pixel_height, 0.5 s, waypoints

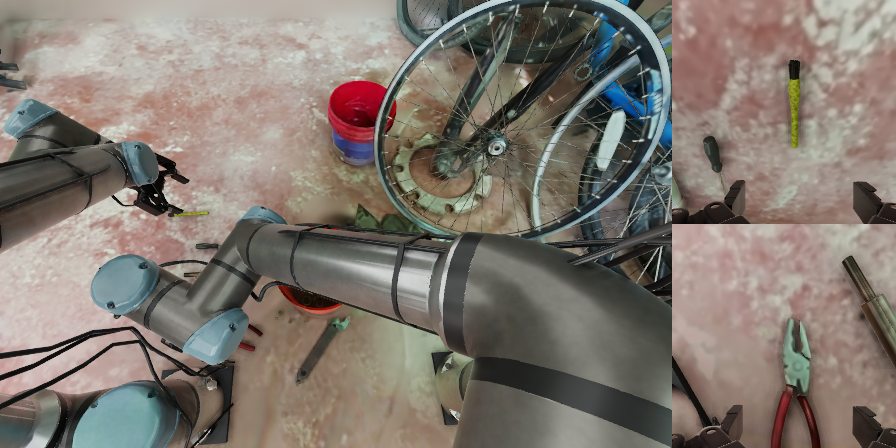R -263 680 96, 0 100 0, 45 0 89, 88. L -376 649 395, 50 87 3, -6 0 100, 87. Camera 743, 3 89 45, 100 -3 0

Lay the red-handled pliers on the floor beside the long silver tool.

R207317078500500501500 L184197095500500500499
